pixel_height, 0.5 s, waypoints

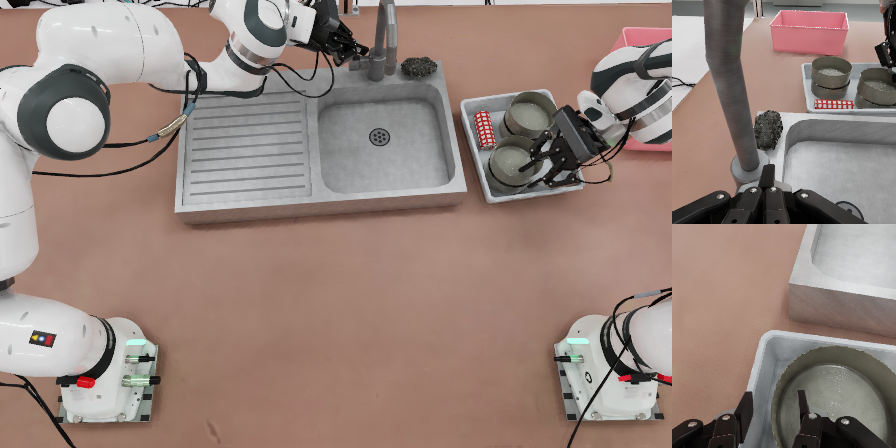R 442 949 486, -59 79 -19, -32 -1 95, 42. L 55 832 754, 82 56 13, 15 1 -99, 0. Camera 1037, -1 93 36, 100 1 0

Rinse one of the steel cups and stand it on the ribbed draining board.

R527177080499499500499 L359073179498498502501
